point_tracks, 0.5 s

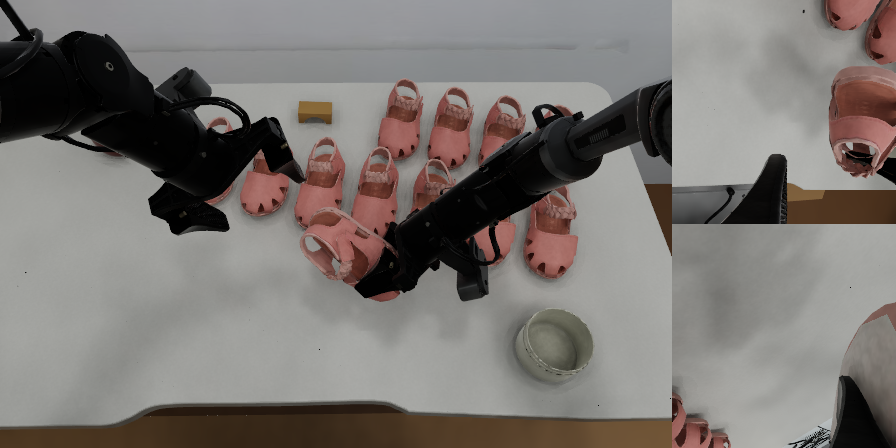R 43 67 661, -67 55 51, -22 50 -84, 40. L -85 -31 557, 44 29 85, 83 -50 -26, 94. Camera 712, 0 -52 -86
0: (444.4, 224.8, 0.601)
1: (374.3, 263.7, 0.686)
2: (366.2, 291.7, 0.636)
10: (176.1, 147.9, 0.455)
11: (299.5, 166.3, 0.542)
12: (214.4, 222.2, 0.572)

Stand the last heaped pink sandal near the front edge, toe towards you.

0: (483.2, 227.2, 0.608)
1: (397.2, 266.5, 0.667)
2: (393.1, 271.3, 0.649)
10: (258.0, 150.6, 0.472)
11: (368.0, 171.1, 0.554)
12: (282.3, 213.7, 0.592)
